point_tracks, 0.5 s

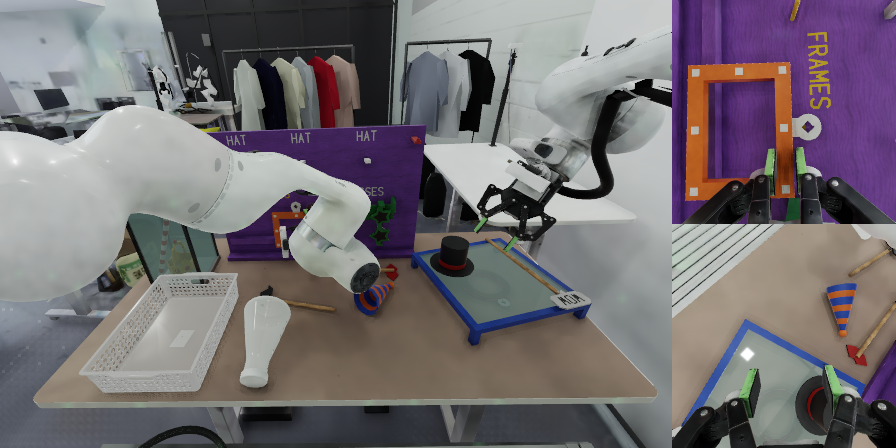R 333 32 638, -53 82 24, -67 -57 48, 60. L -78 -22 846, -40 -36 84, -3 -92 -40, 17. Camera 558, -4 -87 -48
0: (529.8, 191.9, 0.609)
1: (509.5, 250.6, 0.619)
2: (475.1, 228.4, 0.657)
10: (324.0, 232.5, 0.744)
11: (308.2, 210.2, 0.838)
12: (309.0, 222.3, 0.853)

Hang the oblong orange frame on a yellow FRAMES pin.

0: (529.9, 191.9, 0.609)
1: (509.6, 250.6, 0.619)
2: (475.1, 228.4, 0.657)
10: (324.8, 230.7, 0.763)
11: (309.5, 211.7, 0.860)
12: (309.9, 218.2, 0.868)
